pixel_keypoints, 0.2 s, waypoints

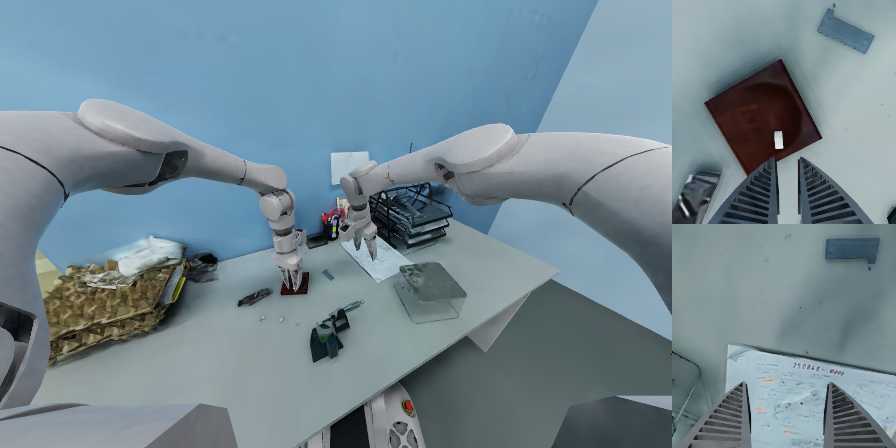R 126 121 794, 20 75 62, -64 -38 66, 79. L -160 230 701, 1 87 49, 91 20 -36, 21. Base. Camera 603, -1 -86 -50

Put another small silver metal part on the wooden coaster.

R526512500540552494520534505 L451558479461598478450591486 B500500500
